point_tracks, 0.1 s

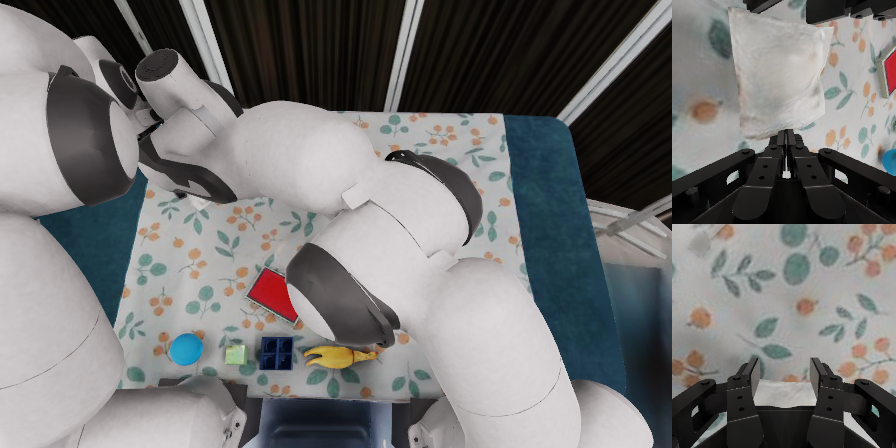R -258 -129 889, 3 34 94, 54 78 -30, 45. L -355 -75 875, 32 73 60, 44 45 -78, 1. Camera 851, 2 -36 -93
0: (205.2, 139.6, 0.776)
1: (217.2, 157.6, 0.899)
2: (230.1, 178.6, 0.879)
10: (146.2, 145.3, 0.803)
11: (179.3, 192.6, 0.867)
12: (178.1, 189.0, 0.884)

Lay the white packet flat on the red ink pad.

0: (209.0, 148.2, 0.768)
1: (220.0, 165.6, 0.891)
2: (233.1, 186.8, 0.871)
10: (153.1, 149.3, 0.789)
11: (186.2, 197.0, 0.853)
12: (184.9, 193.6, 0.869)
